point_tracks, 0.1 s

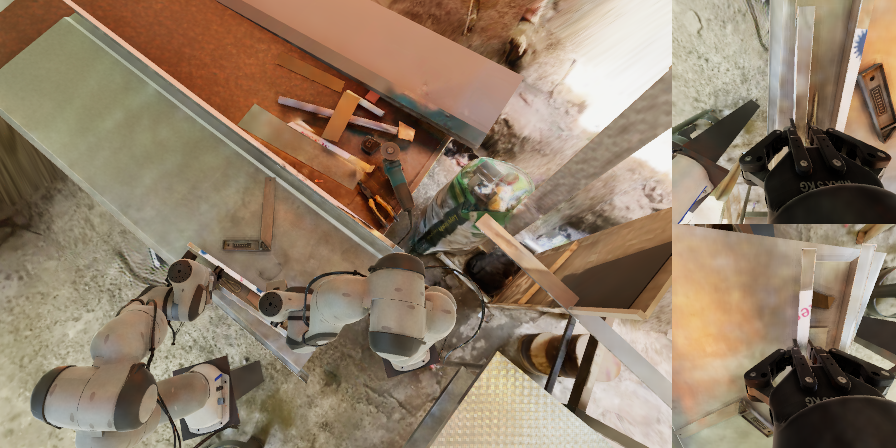R -177 315 1359, 1 28 96, -55 81 -23, 18. L -442 227 1384, -1 27 96, 55 -81 23, 19. Camera 1450, 0 -27 -96
0: (282.4, 308.7, 1.244)
1: (290.2, 306.4, 1.363)
2: (284.2, 315.3, 1.355)
10: (205.7, 281.5, 1.269)
11: (219.6, 281.0, 1.389)
12: (213.1, 289.9, 1.380)

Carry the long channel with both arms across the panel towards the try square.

0: (275.3, 312.5, 1.250)
1: (282.5, 311.8, 1.367)
2: (278.9, 316.3, 1.363)
10: (202.7, 279.3, 1.281)
11: (215.7, 281.2, 1.399)
12: (212.0, 285.5, 1.395)
